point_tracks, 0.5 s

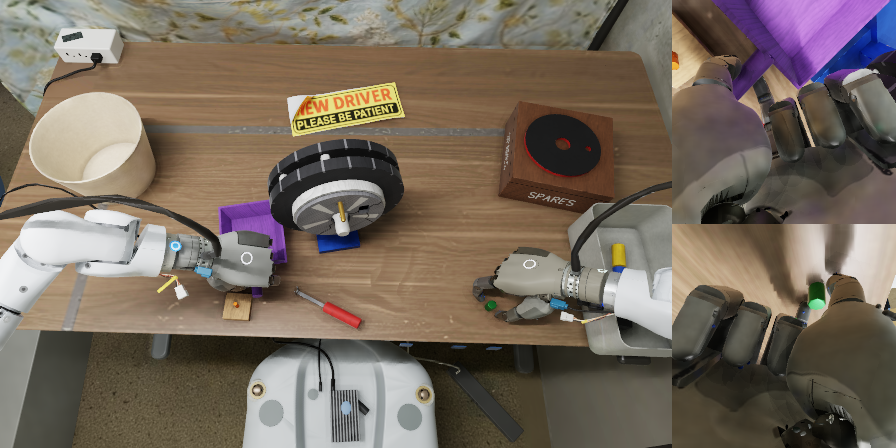R 295 155 816, -10 54 84, 64 68 -36, 29, tips -36 -153 234, -33 -191 234, -9 -152 134, 12 -153 130, 32 -156 123. L -149 107 805, -6 17 98, 97 -24 10, 15, tips -50 156 225, -51 182 227, -23 155 128, -2 156 126, 18 165 120. Camera 823, 0 -41 -91
0: (520.5, 278.5, 0.715)
1: (481.5, 296.2, 0.825)
2: (501.5, 315.7, 0.807)
3: (-0.036, -0.153, 0.234)
4: (-0.033, -0.191, 0.234)
5: (-0.009, -0.152, 0.134)
6: (0.012, -0.153, 0.130)
7: (0.032, -0.156, 0.123)
10: (247.0, 278.8, 0.687)
11: (265.6, 279.0, 0.807)
12: (246.9, 283.8, 0.803)
13: (-0.050, 0.156, 0.225)
14: (-0.051, 0.182, 0.227)
15: (-0.023, 0.155, 0.128)
16: (-0.002, 0.156, 0.126)
17: (0.018, 0.165, 0.120)

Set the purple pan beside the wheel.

0: (520.7, 278.7, 0.715)
1: (481.0, 295.7, 0.825)
2: (502.2, 316.5, 0.806)
3: (-0.036, -0.154, 0.233)
10: (261.1, 278.3, 0.694)
11: (273.9, 279.5, 0.813)
12: (263.5, 282.1, 0.811)
